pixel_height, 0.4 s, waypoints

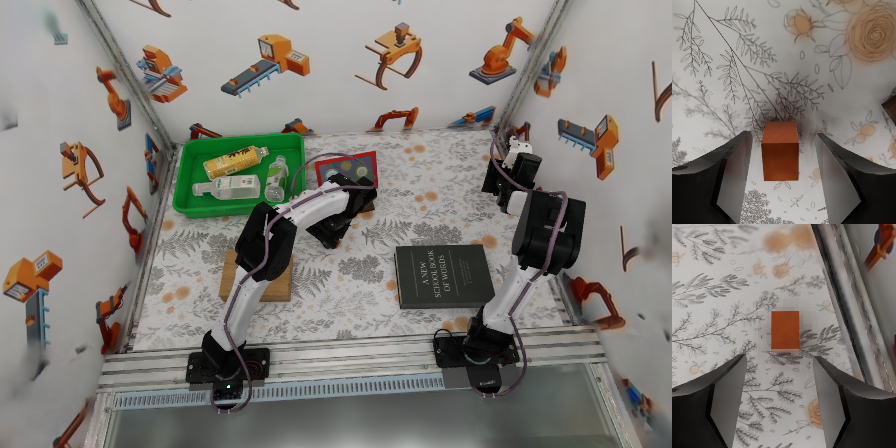R 466 888 692, 16 50 85, 98 -1 -18, 54. L -39 923 525, -41 89 22, 45 -1 89, 53. Camera 950, -2 85 52, 100 2 0

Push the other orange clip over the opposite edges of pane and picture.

R497181062500500500499 L334232066495523499501
